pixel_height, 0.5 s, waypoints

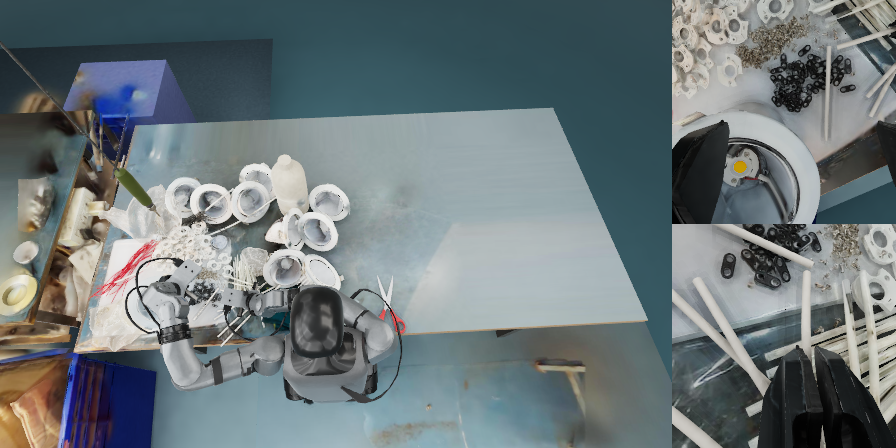R -320 1117 318, -66 66 36, 22 -29 93, 5. L -425 977 298, -3 92 39, 81 25 -53, 80. Camera 1151, 0 89 46, 100 0 0

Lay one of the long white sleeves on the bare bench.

R234293076498500500495 L187288174500500500500
